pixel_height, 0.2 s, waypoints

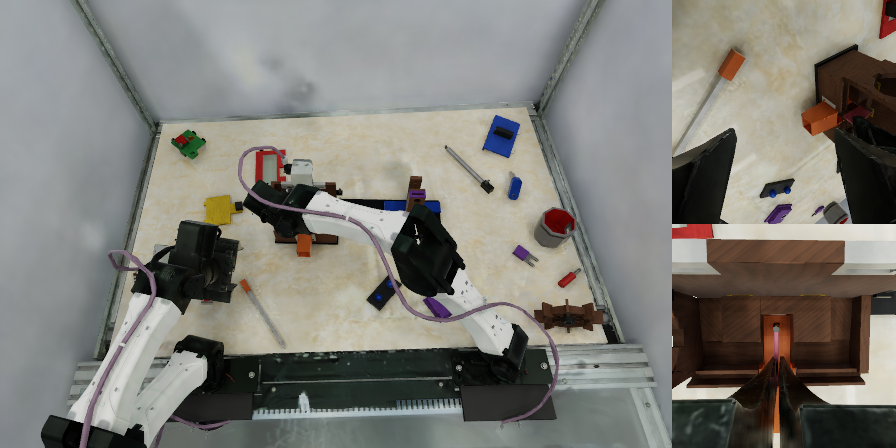R -113 874 536, 6 70 71, 100 -2 -7, 2. L -254 827 389, -7 84 54, 18 -52 83, 75. Camera 963, -3 86 51, 100 4 0

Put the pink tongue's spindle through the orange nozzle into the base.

R304219082501500501498 L232266135500500500501
